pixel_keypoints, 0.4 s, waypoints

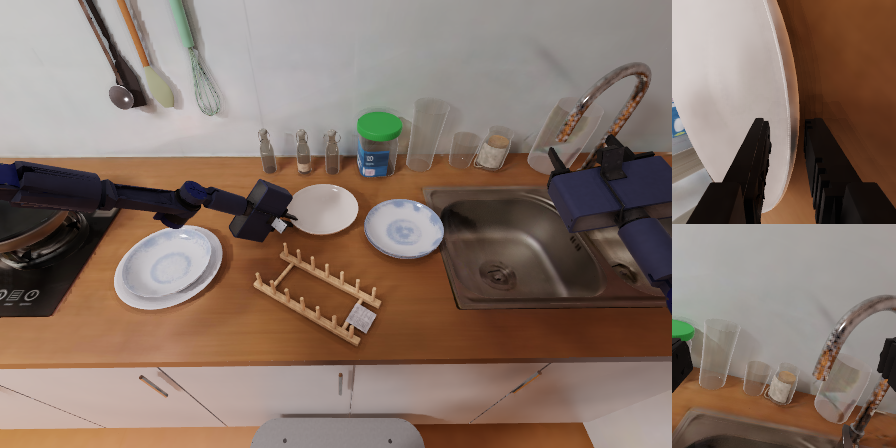R 426 -129 553, -1 -80 60, 95 -18 -24, 82. L -123 -8 870, 58 19 79, -58 78 24, 15. Base. Head 0 47. Camera 672, 0 -68 -73

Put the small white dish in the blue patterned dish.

R781467500712399500778378500 L421481498454500496458491500 B500500500 E500500
